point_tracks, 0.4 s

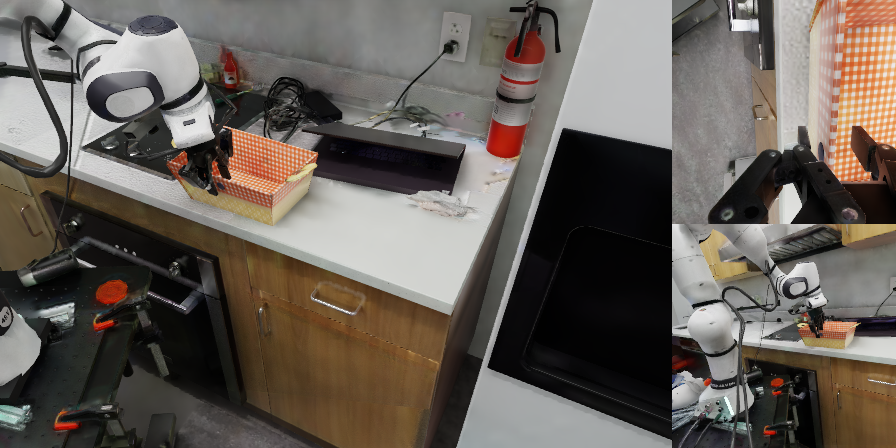R -238 -84 1010, 10 62 77, 45 -72 52, 43. Camera 836, 0 -78 -62
0: (200.3, 137.4, 0.917)
1: (209.6, 193.0, 0.993)
2: (227.4, 172.0, 1.026)

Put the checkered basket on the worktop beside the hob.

0: (174.1, 91.6, 0.823)
1: (178.8, 165.1, 0.888)
2: (214.0, 127.5, 0.945)
